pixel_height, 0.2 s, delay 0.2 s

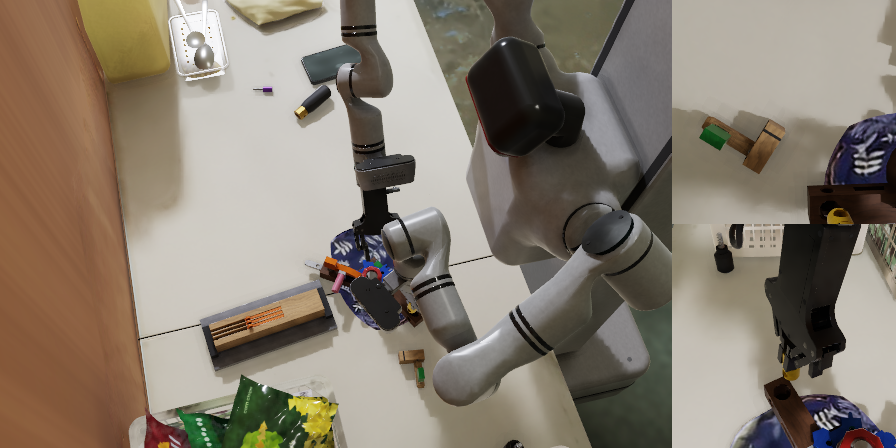R 81 1284 599, 12 79 -60, -98 0 -20, 45. L 140 1291 498, 11 99 7, -60 1 80, 7. Camera 1385, 0 89 45, 100 0 0

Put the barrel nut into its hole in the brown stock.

R380250101500500500499 L417303078500497500493
